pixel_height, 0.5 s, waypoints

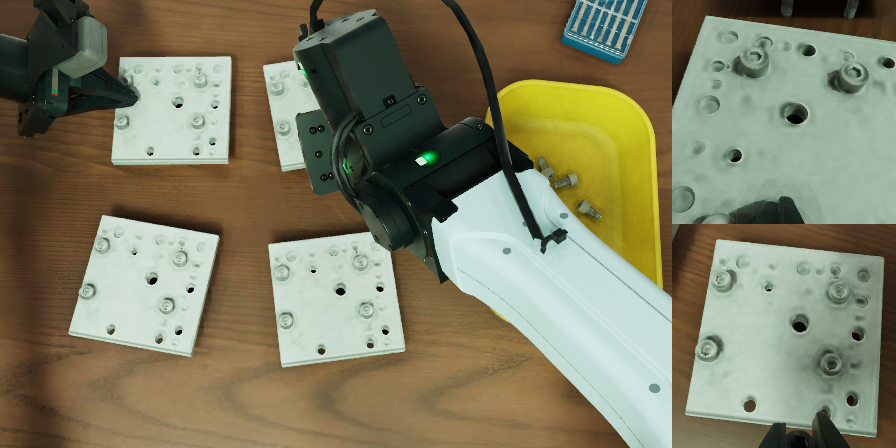R 23 590 283, -17 82 55, 96 1 28, 9. L -201 664 342, 80 60 6, 11 -5 -99, 0. Camera 712, 2 95 30, 100 -2 0

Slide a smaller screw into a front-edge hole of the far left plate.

R159111112548453525494 L121109033496501504500
